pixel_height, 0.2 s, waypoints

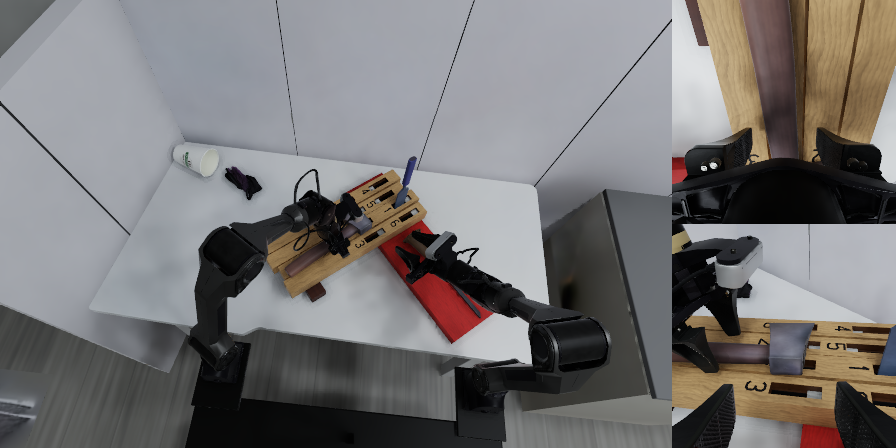R 194 903 422, -67 30 68, 72 6 69, 56. L 17 994 475, 19 98 12, -52 0 86, 68. Camera 1089, 2 89 46, 100 -2 0

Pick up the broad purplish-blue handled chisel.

R408243186500500500501 L335233132508500493499
